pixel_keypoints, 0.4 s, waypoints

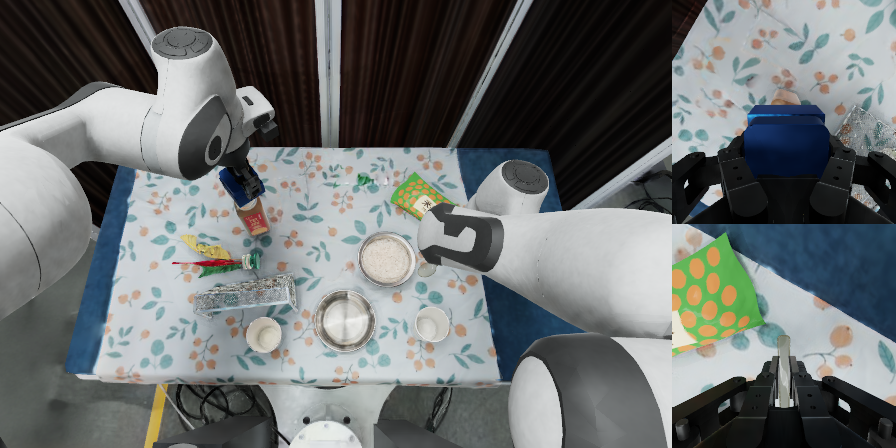R 276 61 862, -2 41 91, 51 79 -34, 8. L -185 -86 746, -2 39 92, 62 72 -30, 59. Camera 880, 1 -39 -92

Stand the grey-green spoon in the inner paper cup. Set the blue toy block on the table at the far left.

R640501433613532438616545439 L352399496377462503369439490
